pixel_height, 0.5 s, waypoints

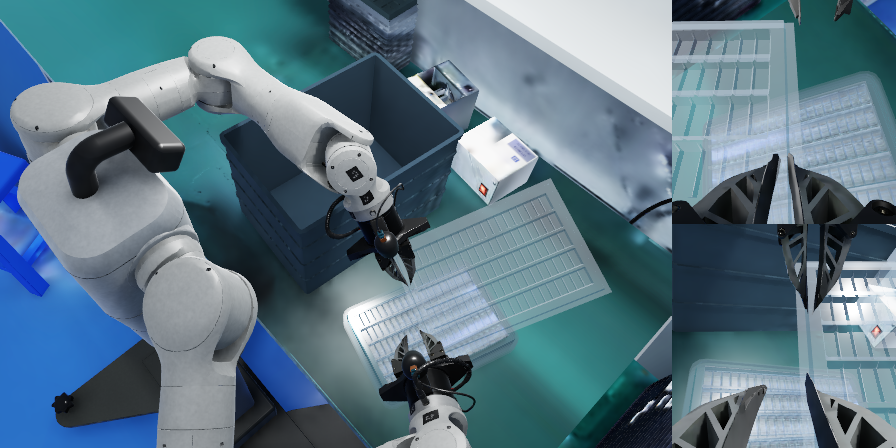R 134 901 322, -6 49 87, 90 -34 26, 29. L 134 904 428, 43 79 -44, -90 35 -27, 10. Camera 1135, 0 86 52, 100 0 0

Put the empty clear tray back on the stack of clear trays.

R424320239500500500501 L409282226503501500490
